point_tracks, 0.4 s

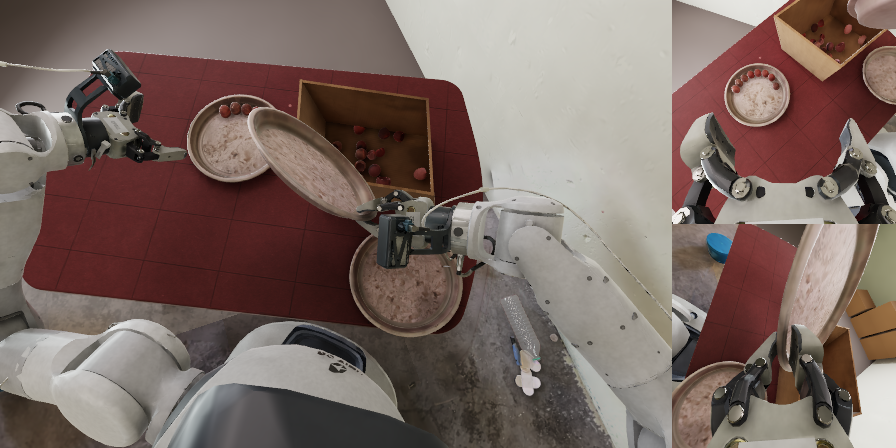R 42 -14 606, -88 -13 45, 6 -98 -17, 12. L -298 -170 657, 60 -30 74, 66 71 -25, 126. Camera 899, 0 -32 -95
0: (435.1, 225.1, 0.552)
1: (360.8, 225.0, 0.609)
2: (362.3, 205.6, 0.603)
10: (94.9, 136.8, 0.568)
11: (191.2, 155.7, 0.639)
12: (146.2, 102.5, 0.675)

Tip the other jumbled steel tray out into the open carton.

0: (415.8, 253.1, 0.546)
1: (347.9, 251.6, 0.616)
2: (346.0, 240.6, 0.609)
